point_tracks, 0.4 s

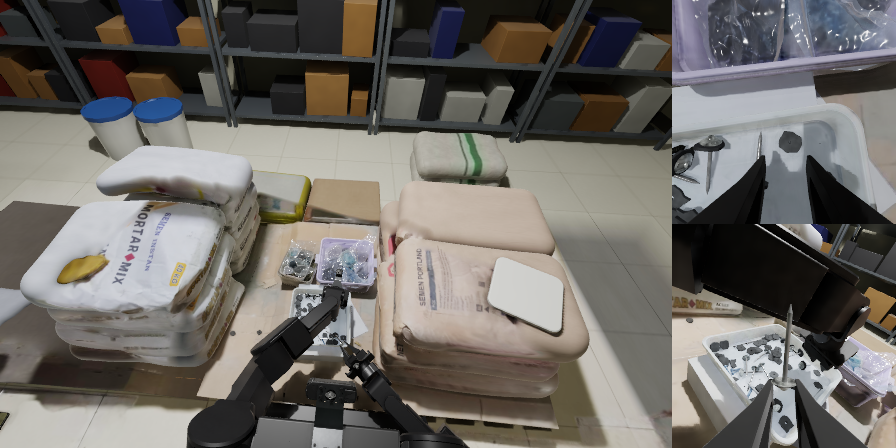R 28 408 1079, -60 -52 61, 73 -67 15, 16. L 1 303 1330, 5 27 96, 98 16 -10, 30. Camera 1218, 3 -68 -73
0: (368.1, 374.4, 1.007)
1: (340.5, 349.6, 1.077)
2: (348.2, 341.9, 1.082)
10: (334.7, 295.8, 1.214)
11: (342.3, 298.5, 1.327)
12: (330.4, 296.3, 1.332)

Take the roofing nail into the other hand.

0: (369.1, 373.6, 1.005)
1: (343.3, 346.8, 1.076)
2: (347.6, 342.6, 1.079)
10: (335.3, 295.0, 1.215)
11: (343.1, 297.9, 1.328)
12: (330.8, 295.7, 1.333)
